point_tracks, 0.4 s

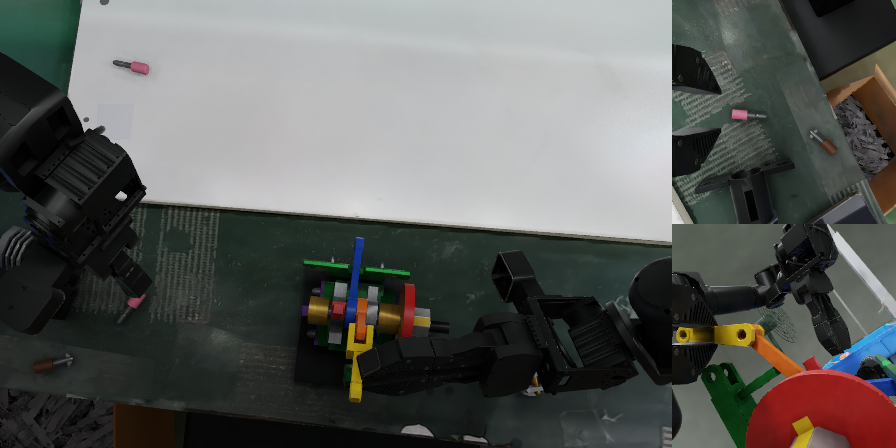R 36 153 691, -98 8 -16, -6 71 70, 14. L -259 62 795, -8 36 93, -84 -53 13, 33. Camera 893, 0 -19 -98
0: (479.6, 357.6, 0.711)
1: (372.1, 361.8, 0.679)
2: (369.1, 380.0, 0.703)
10: (93.7, 242.4, 0.683)
11: (102.5, 263.8, 0.798)
12: (137.4, 287.5, 0.791)

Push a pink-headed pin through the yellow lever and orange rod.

0: (479.6, 357.7, 0.711)
1: (371.4, 365.6, 0.684)
2: (369.7, 376.4, 0.698)
10: (101.0, 249.5, 0.710)
11: (108.2, 266.0, 0.826)
12: (141.6, 291.1, 0.819)
